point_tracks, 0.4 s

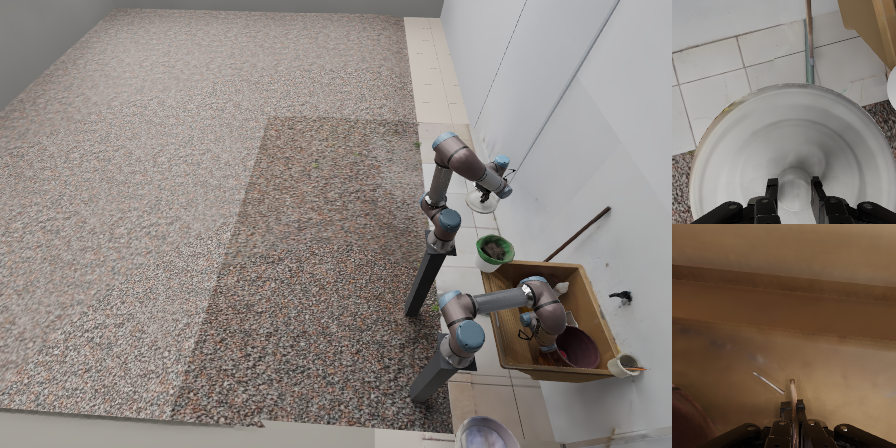R 1227 670 2103, 16 63 76, -3 -76 64, 5. L 885 -150 2060, 0 60 80, -33 75 -57, 29. Camera 2095, 0 -61 -80
0: (541.1, 324.8, 2.012)
1: (536.1, 334.8, 2.095)
2: (534.4, 330.8, 2.111)
10: (489.8, 185.2, 1.964)
11: (482.3, 202.0, 2.046)
12: (483.0, 196.2, 2.074)

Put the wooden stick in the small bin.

0: (545.3, 321.4, 2.003)
1: (536.2, 332.3, 2.083)
2: (534.8, 329.3, 2.097)
10: (489.8, 185.3, 1.964)
11: (482.5, 200.3, 2.054)
12: (482.8, 197.9, 2.066)
